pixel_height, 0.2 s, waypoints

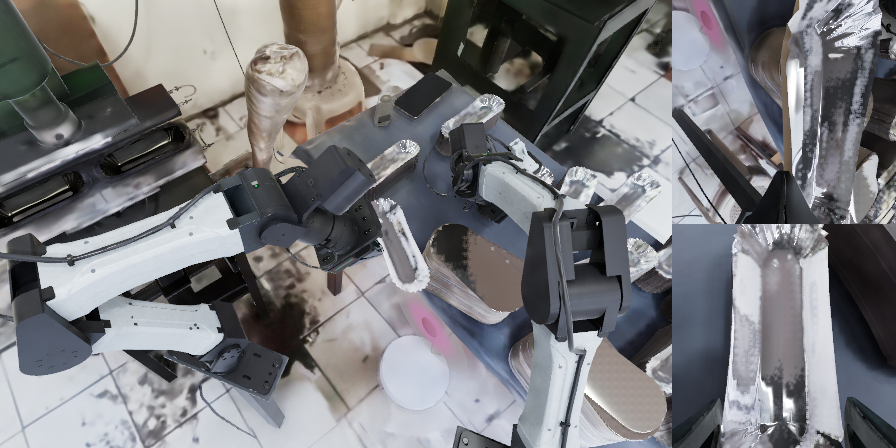R 340 722 515, 60 72 35, 51 -1 -86, 63. L 62 581 318, 61 77 18, 74 -63 23, 0. Camera 790, 0 85 53, 100 0 0

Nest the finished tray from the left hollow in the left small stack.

R500198064499500500519 L376248209500500500499
